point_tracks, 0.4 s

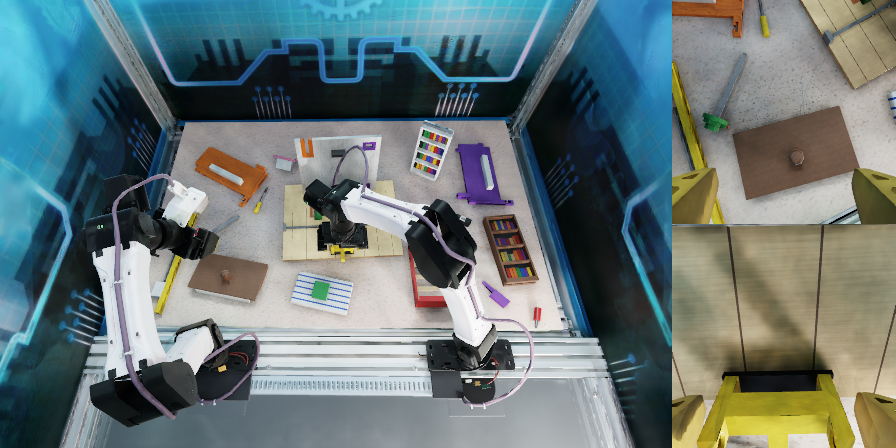R 18 62 992, 2 48 88, 100 -4 0, 74. L -301 22 803, 25 2 97, 89 38 -23, 68. Camera 942, -2 -48 -88
0: (342.5, 226.2, 0.887)
1: (325.2, 247.9, 0.992)
2: (360.0, 246.4, 0.992)
10: (158.4, 234.5, 0.687)
11: (214.2, 241.9, 0.793)
12: (181.7, 226.1, 0.813)

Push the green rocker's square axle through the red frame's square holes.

0: (349.6, 214.2, 0.839)
1: (329.0, 238.2, 0.943)
2: (365.8, 236.1, 0.947)
10: (190.4, 204.7, 0.817)
11: (207.9, 230.2, 0.926)
12: (193.2, 215.6, 0.932)
